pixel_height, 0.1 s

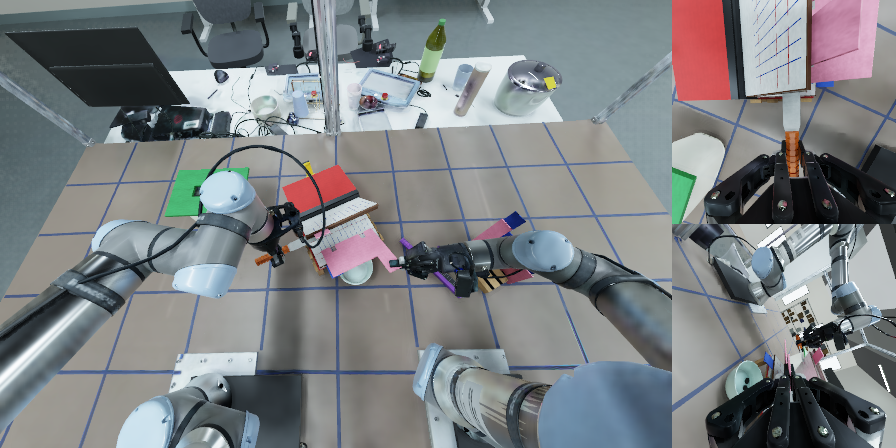R 127 607 158, -98 19 -4, -19 -89 41, 3. L -188 613 199, 0 100 0, 43 0 -90, 21. Camera 810, -4 91 42, 100 5 0

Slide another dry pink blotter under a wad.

R392265181511500505497 L279252197500500500479
